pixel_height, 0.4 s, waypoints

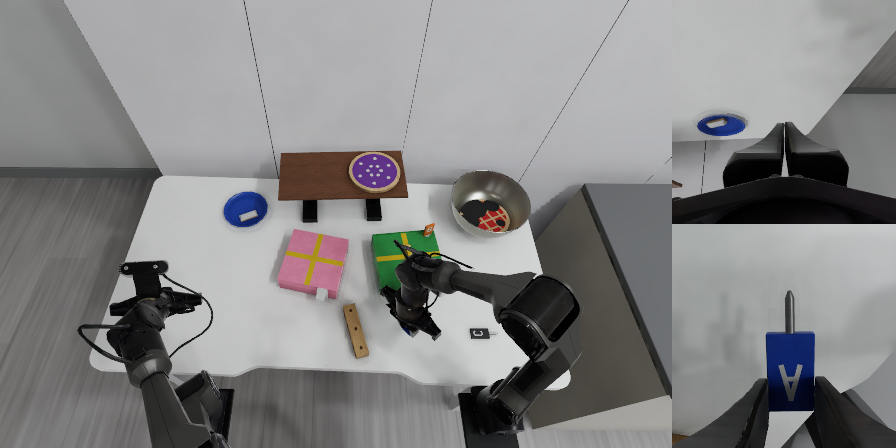R 176 909 302, 14 97 -20, 61 -24 -75, 25. L -359 783 331, -22 78 59, -97 -13 -19, 0. Camera 982, 0 84 55, 100 0 0

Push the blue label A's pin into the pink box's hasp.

R351326070517444506475 L165294199
